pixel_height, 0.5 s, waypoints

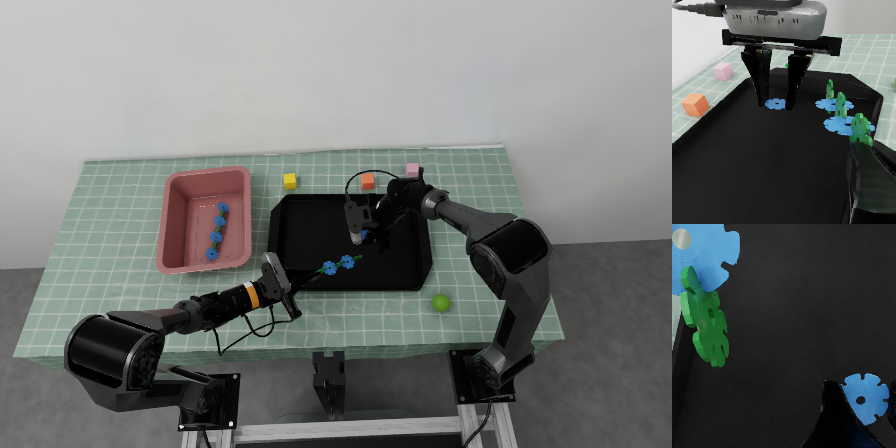R 65 848 452, -31 95 7, -19 -14 97, 31. L -60 786 318, 84 30 46, 44 13 -89, 1. Camera 932, -1 87 49, 100 1 0

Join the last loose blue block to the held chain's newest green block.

R377250110501469509493 L313275147500500500499
